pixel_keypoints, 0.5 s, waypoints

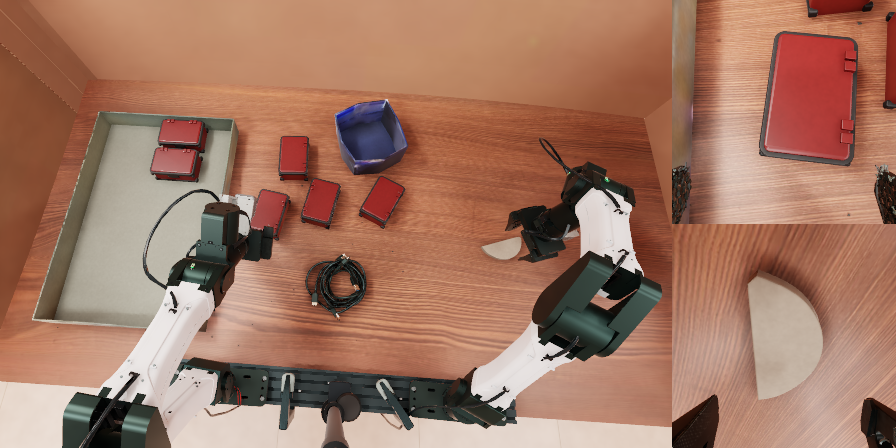R 414 44 865, -19 38 91, 27 91 -32, 70. L -192 10 826, 7 -32 95, 99 15 -2, 90. Camera 893, 1 -33 -94

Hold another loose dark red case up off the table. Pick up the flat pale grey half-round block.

R717499500670500501689558499 L399547532444524524395507529
